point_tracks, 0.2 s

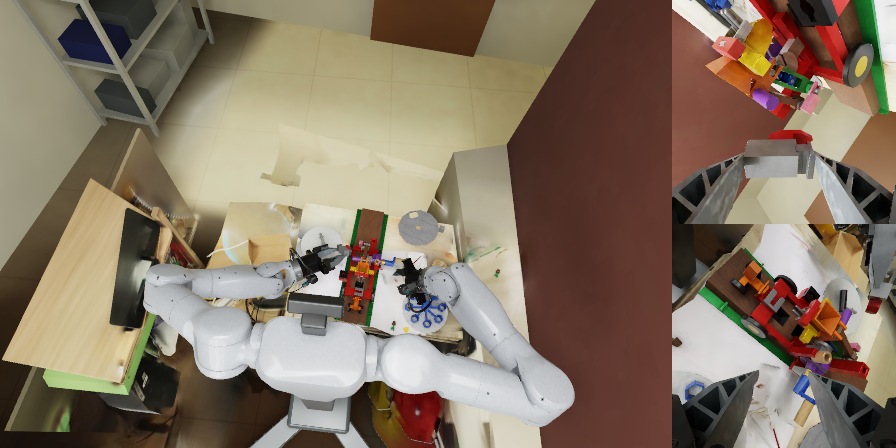R 193 180 1235, -46 11 88, -35 -94 -6, 38. L 13 91 1309, 88 -32 36, -46 -35 82, 52. Camera 1355, 2 -48 -88
0: (421.8, 281.7, 1.129)
1: (400.1, 289.5, 1.236)
2: (393.9, 272.4, 1.233)
10: (307.5, 263.6, 1.266)
11: (334.9, 246.8, 1.338)
12: (344.9, 255.4, 1.280)

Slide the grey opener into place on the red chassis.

0: (421.4, 280.5, 1.126)
1: (398.3, 287.7, 1.232)
2: (392.7, 270.5, 1.228)
10: (310.9, 266.0, 1.255)
11: (341.1, 251.0, 1.311)
12: (345.4, 254.4, 1.285)
